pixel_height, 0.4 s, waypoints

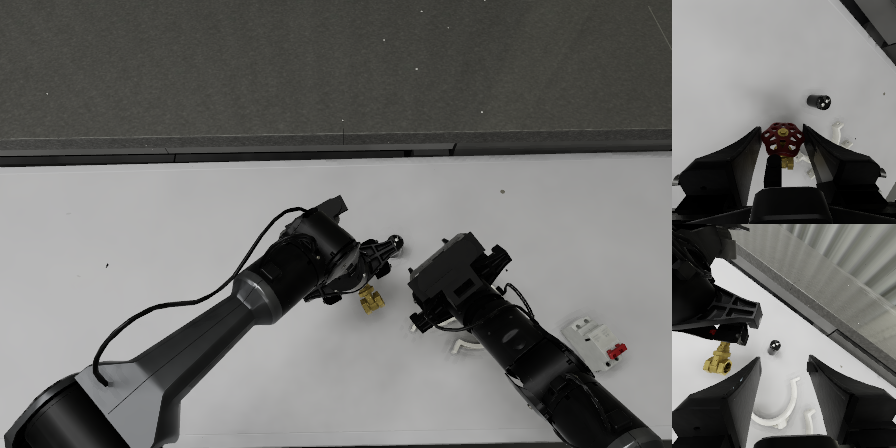R 126 575 199, -30 62 73, 76 -31 57, 54. L 19 635 201, 17 96 24, 87 -26 42, 53. Camera 726, -2 91 41, 100 2 0

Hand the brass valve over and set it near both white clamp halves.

R419257156519481492501 L362233125512475482460
